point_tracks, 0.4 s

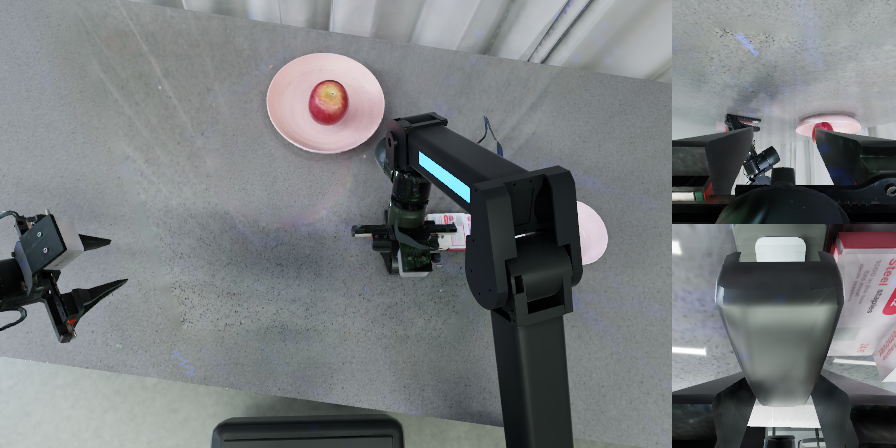R 110 69 728, -3 79 61, 100 -1 6, 37. L -305 53 562, 62 -14 77, -51 -82 27, 60. Camera 715, 6 -33 -94
0: (408.4, 207.5, 0.655)
1: (382.8, 263.7, 0.727)
2: (415.2, 263.4, 0.730)
10: (-1.9, 286.5, 0.470)
11: (98.4, 239.0, 0.573)
12: (120.5, 289.4, 0.551)

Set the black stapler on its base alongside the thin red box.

0: (409.5, 211.4, 0.648)
1: (380.6, 266.2, 0.722)
2: (418.4, 265.8, 0.726)
10: (-1.8, 286.7, 0.470)
11: (98.5, 239.2, 0.573)
12: (120.6, 289.5, 0.551)
